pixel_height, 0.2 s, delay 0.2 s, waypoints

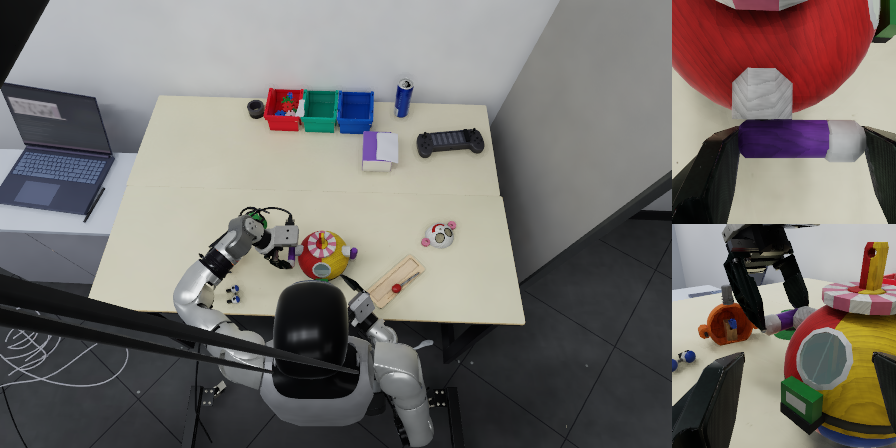R -24 925 313, -70 -8 71, 72 0 70, 64. L -139 949 407, 53 85 -4, -2 -3 -100, 59. Camera 1058, -2 88 47, 100 2 0

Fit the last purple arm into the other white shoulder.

R334287133500500500501 L291256108513501500459
